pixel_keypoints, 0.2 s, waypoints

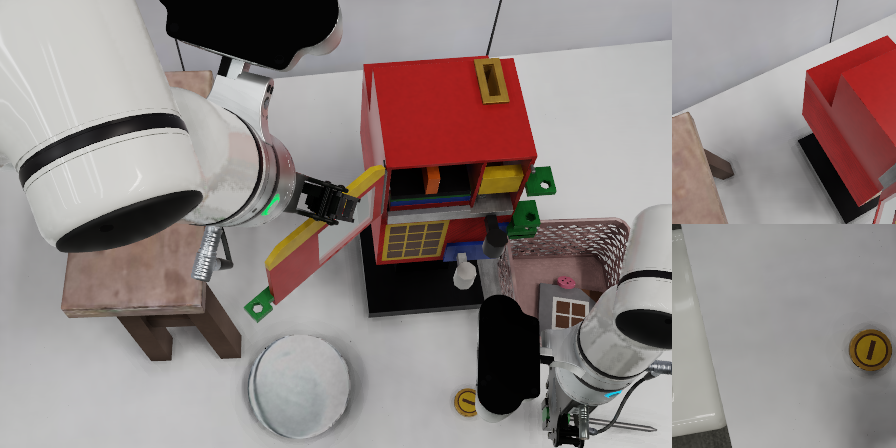R 220 192 798, 2 47 88, 8 -88 46, 16. L -29 -24 588, 16 1 99, 94 30 -16, 26. Camera 834, 0 -47 -88

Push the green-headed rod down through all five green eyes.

R765723464726786476725756467 L439486480509508484445477485
